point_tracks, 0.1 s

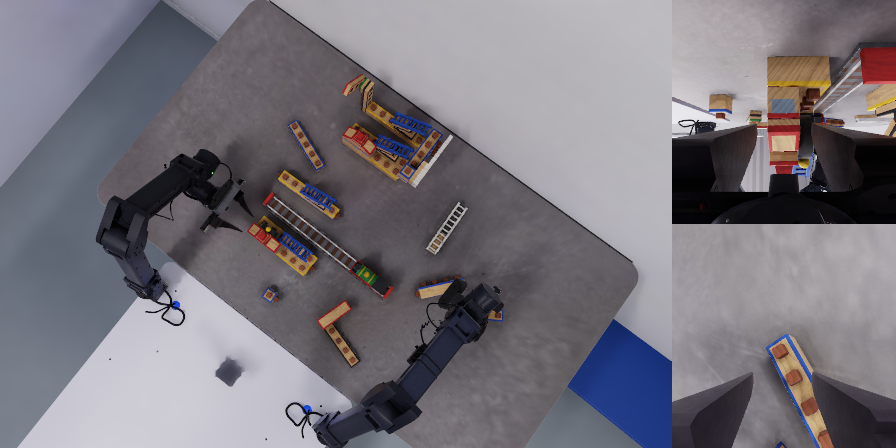R 401 242 1418, 57 14 81, -53 82 23, 48. L -247 -6 1461, 69 58 44, 61 -79 8, 45. Camera 1526, -1 -13 -99
0: (472.7, 316.3, 1.320)
1: (497.4, 306.2, 1.410)
2: (481.8, 326.6, 1.425)
10: (209.1, 194.9, 1.408)
11: (251.7, 212.3, 1.464)
12: (236.7, 231.2, 1.459)

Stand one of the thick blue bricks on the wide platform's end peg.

0: (474.8, 315.4, 1.322)
1: (496.0, 303.7, 1.417)
2: (484.9, 326.9, 1.425)
10: (209.1, 195.0, 1.408)
11: (251.8, 212.3, 1.464)
12: (236.7, 231.3, 1.459)
